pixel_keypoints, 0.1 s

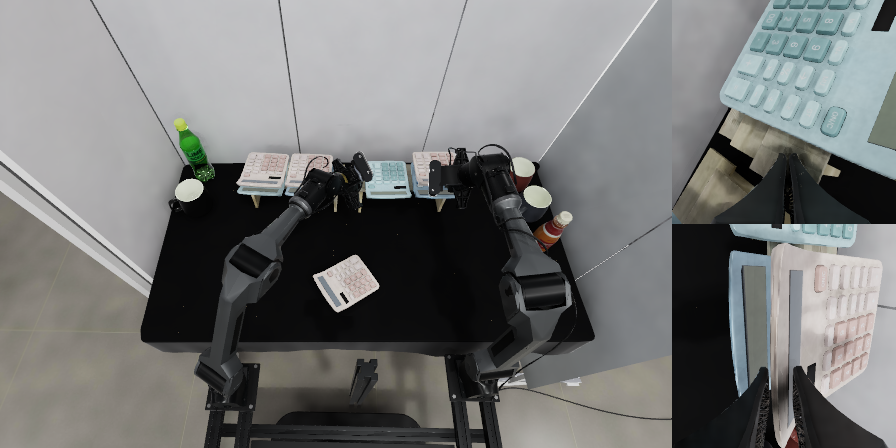R 296 -109 958, -7 2 100, -1 -100 2, 13. L 61 -115 1050, 43 -9 90, 43 90 -12, 0. Camera 985, -1 -50 -87

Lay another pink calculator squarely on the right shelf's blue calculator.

R632428505613443505612432505 L504443509522450509519441510
